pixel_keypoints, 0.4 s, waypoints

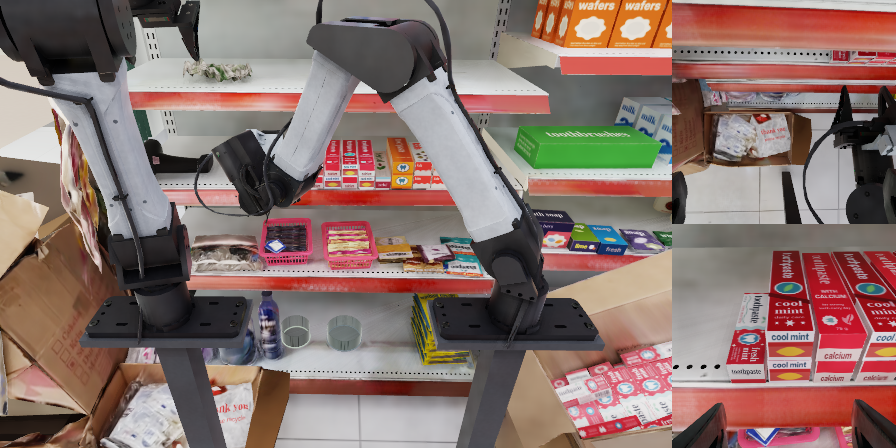R -122 -91 838, 2 -27 96, 100 -2 -2, 64. L -270 -267 646, 3 53 85, 100 -4 -2, 98. Camera 414, -1 -85 -52

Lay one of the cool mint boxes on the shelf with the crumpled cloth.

R436430573427418563463417564
